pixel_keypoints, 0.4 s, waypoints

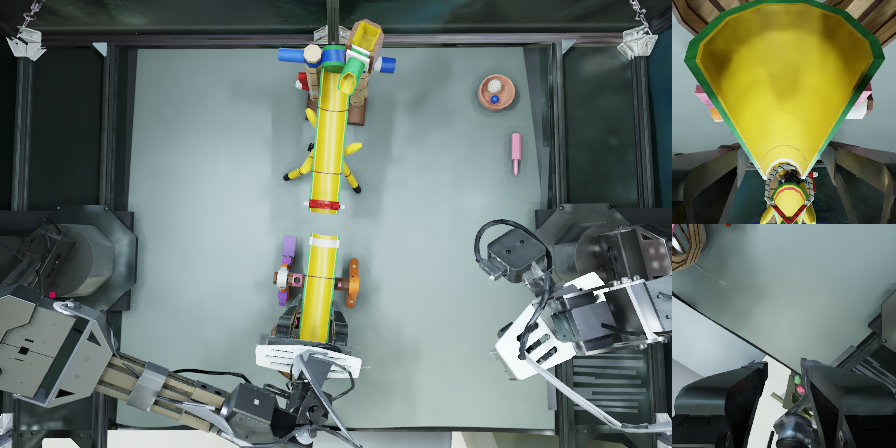R 234 147 579, -9 31 95, 84 -49 24, 25. L -30 127 714, 7 -59 80, -99 -11 0, 47. Camera 854, 0 -7 -100

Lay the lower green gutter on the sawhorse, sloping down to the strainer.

R733656500665684500694652501 L471698500473604500486606500
